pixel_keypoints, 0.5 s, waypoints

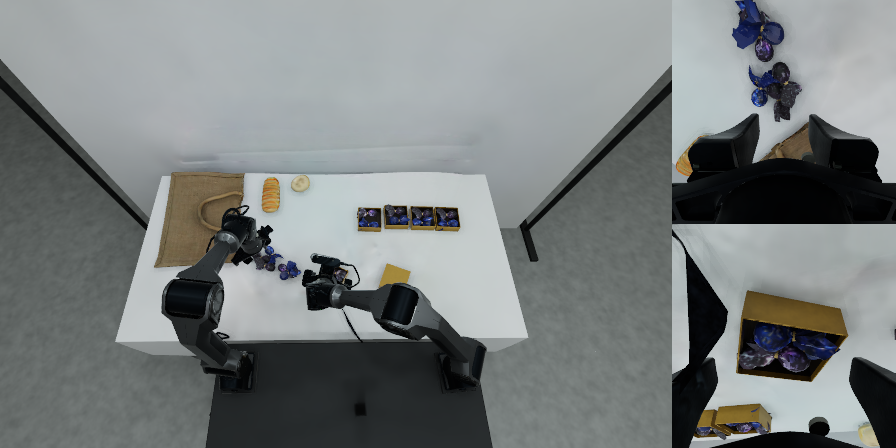R -21 179 1126, 13 -1 99, -97 -21 12, 99. L -243 86 1075, -3 36 93, -66 69 -29, 47. Camera 1141, 0 -48 -88

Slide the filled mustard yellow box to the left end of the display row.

R481589504507597497472573508 L414523501412554499430528502
